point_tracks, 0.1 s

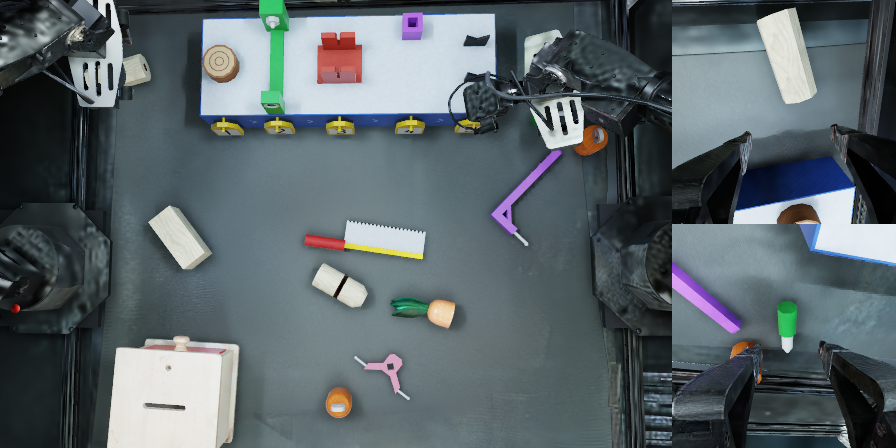R 308 -167 800, 25 6 97, -16 -98 10, 43. L -305 -230 801, -10 -7 99, -1 -100 -8, 61. Camera 868, -6 -8 -99
0: (560.6, 83.9, 0.684)
1: (552.9, 130.0, 0.796)
2: (544.3, 88.4, 0.803)
10: (99.0, 45.4, 0.682)
11: (124.6, 37.2, 0.798)
12: (126.7, 94.0, 0.804)

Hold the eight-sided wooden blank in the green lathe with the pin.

0: (559.2, 84.2, 0.683)
1: (551.6, 129.5, 0.797)
2: (542.6, 87.9, 0.802)
10: (74.6, 29.4, 0.711)
11: (108.9, 35.9, 0.833)
12: (118.9, 87.7, 0.829)
